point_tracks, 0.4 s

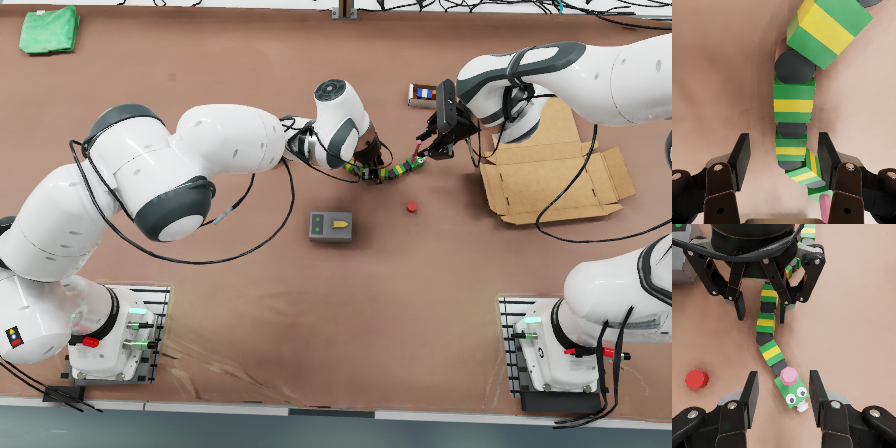R 219 -199 1114, -57 28 78, 3 -93 36, 44. L 117 -141 1186, 36 38 85, 12 -93 36, 56. Camera 1094, -1 -35 -94
0: (458.6, 124.8, 1.020)
1: (422.3, 157.2, 1.102)
2: (421.3, 135.5, 1.125)
10: (365.6, 149.3, 1.084)
11: (380.3, 160.2, 1.200)
12: (377.9, 184.8, 1.173)

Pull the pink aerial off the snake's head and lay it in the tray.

0: (455.7, 127.0, 1.033)
1: (420.1, 158.7, 1.116)
2: (419.2, 136.9, 1.138)
10: (366.2, 150.5, 1.092)
11: (381.8, 160.6, 1.207)
12: (379.2, 185.4, 1.180)
